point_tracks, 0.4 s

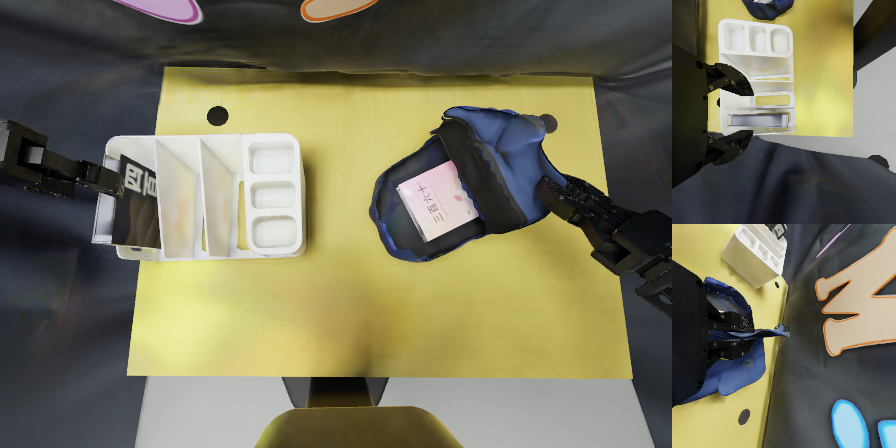R 340 -64 450, -43 -68 59, 90 -37 23, 10. L -361 -52 421, -1 16 99, -100 -1 -1, 66. Camera 700, 2 -15 -99
0: (628.5, 236.9, 0.379)
1: (542.7, 186.8, 0.446)
2: (556.5, 180.4, 0.453)
10: (-0.3, 157.1, 0.302)
11: (63.9, 188.7, 0.420)
12: (122.4, 189.2, 0.421)

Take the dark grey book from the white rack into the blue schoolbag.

0: (628.6, 236.8, 0.379)
1: (544.2, 186.1, 0.447)
2: (555.1, 180.9, 0.452)
10: (-12.6, 156.2, 0.302)
11: (55.3, 188.0, 0.419)
12: (113.5, 188.4, 0.421)
